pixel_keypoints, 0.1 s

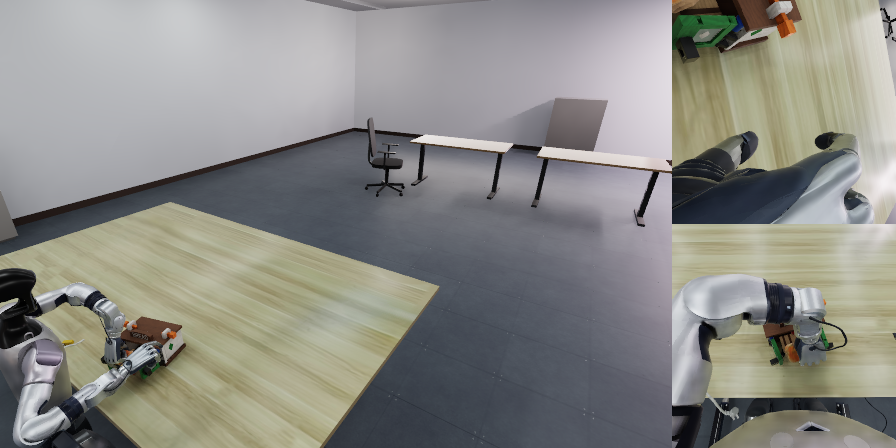R -605 438 1217, 16 26 95, 54 -83 14, 41, tips -2 69 136, 0 124 134, -12 81 87, -26 81 86, -39 85 77. L -802 503 1368, 15 58 80, -24 81 -54, 49, tips -1 68 136, -2 131 135, 12 82 88, 27 82 88, 40 85 79. Camera 1109, 0 -91 -41

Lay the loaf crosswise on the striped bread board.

R297699500315708499328680501t500501500i500499500m500500500r500500500 L270683507290701516293693497t500500500m500500500r500500500l500500500
